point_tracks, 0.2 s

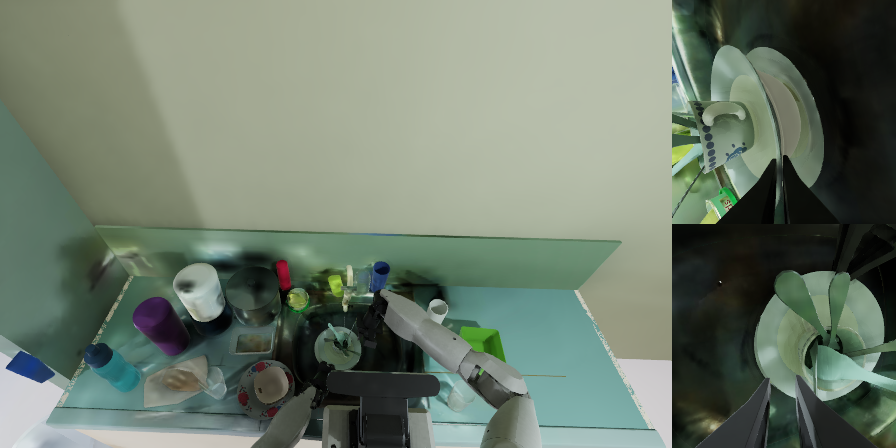R 99 440 1295, -31 80 51, -95 -30 -9, 19. L -17 554 1297, 31 -5 95, -33 93 15, 5. Camera 1305, 1 -70 -71
0: (372.8, 317.3, 1.234)
1: (366.2, 339.2, 1.297)
2: (356.8, 336.5, 1.293)
10: (320.6, 382.6, 1.183)
11: (330.7, 370.1, 1.299)
12: (332.8, 364.5, 1.295)

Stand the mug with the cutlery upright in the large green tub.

0: (369.2, 317.4, 1.241)
1: (363.0, 339.0, 1.304)
2: (353.5, 336.5, 1.300)
10: (320.6, 383.1, 1.183)
11: (330.8, 370.2, 1.298)
12: (332.5, 365.7, 1.295)
